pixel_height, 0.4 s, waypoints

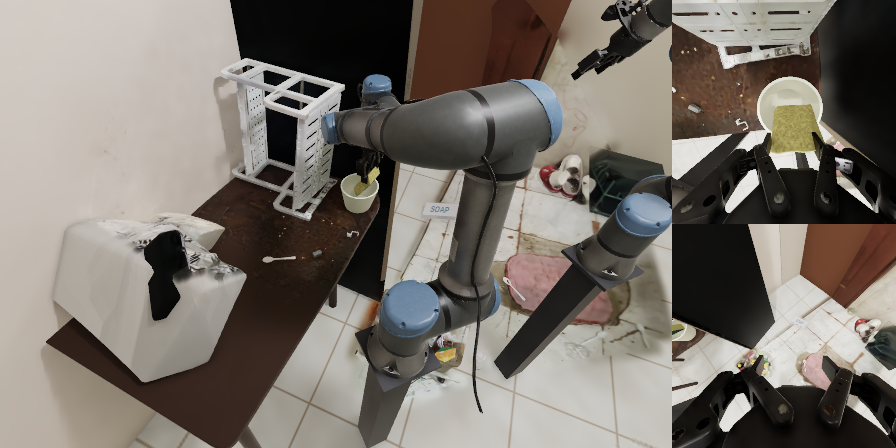R 727 479 1040, -19 88 43, 92 0 40, 88. L 113 761 921, 0 100 0, 54 0 84, 62. Camera 905, 0 73 68, 100 -1 0

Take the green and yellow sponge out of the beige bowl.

L369167189500500500460
